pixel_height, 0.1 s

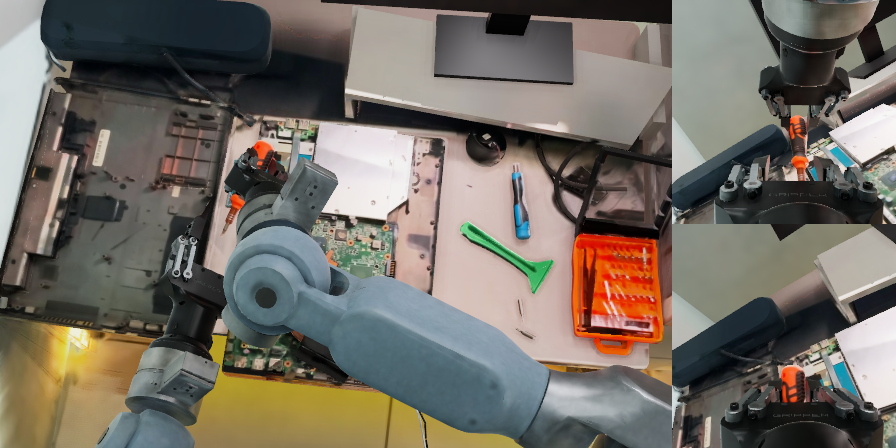R -90 946 414, -13 69 71, 84 46 -29, 25. L -127 940 335, 20 25 95, 84 46 -29, 49. Camera 1063, 0 94 33, 100 0 0

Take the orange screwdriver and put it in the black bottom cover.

R254158119501500501475 L230214123501501501499
